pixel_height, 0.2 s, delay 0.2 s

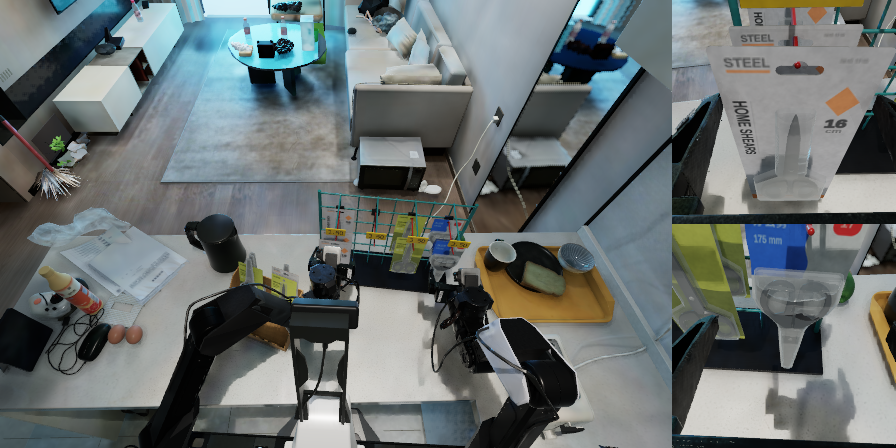R 320 778 434, 10 32 94, 99 0 -11, 100. L 5 753 493, 10 23 97, 99 1 -11, 87. Camera 1051, 1 79 62, 100 -1 0

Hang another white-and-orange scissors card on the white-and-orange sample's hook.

R451276274499500500501 L334251297500500500460
